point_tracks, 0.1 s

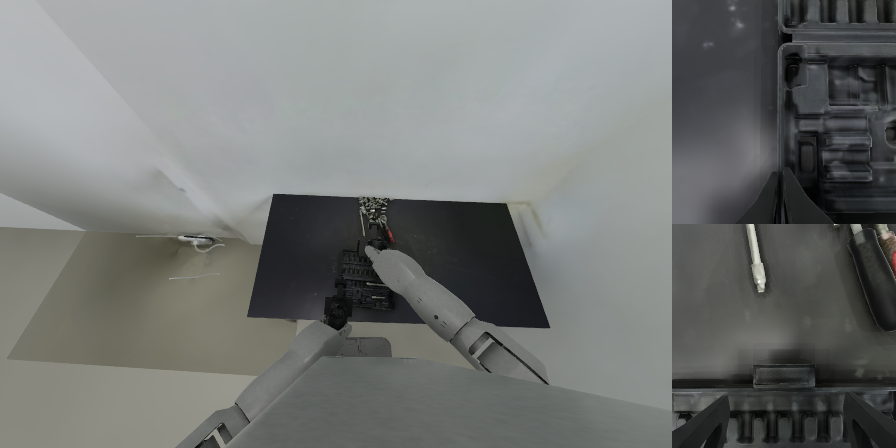R 146 100 964, 4 5 100, 100 8 -5, 69. L 13 298 915, 4 -8 100, 100 8 -3, 4. Base. Head 0 63. Camera 976, -1 -46 -89
0: (373.5, 249.0, 0.845)
1: (359.6, 246.5, 0.966)
2: (380.5, 248.3, 0.962)
10: (338.3, 311.2, 0.795)
11: (342.1, 297.7, 0.914)
12: (336.3, 297.2, 0.915)
base: (0.000, 0.000, 0.000)
head: (0.000, 1.093)

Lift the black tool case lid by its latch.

0: (372.9, 249.7, 0.845)
1: (359.0, 247.2, 0.967)
2: (380.0, 248.9, 0.963)
10: (338.9, 310.7, 0.794)
11: (342.6, 297.3, 0.913)
12: (337.7, 296.8, 0.914)
